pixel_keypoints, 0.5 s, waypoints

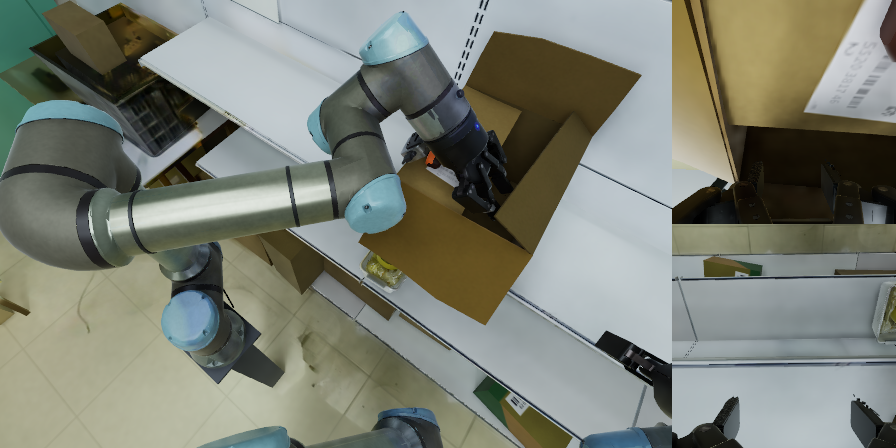R 443 206 500, 29 10 95, -78 -55 30, 87. L 269 -38 552, 67 62 41, 46 -78 43, 51. Camera 1172, 0 -49 -87

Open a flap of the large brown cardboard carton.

L638395491682450486671496492
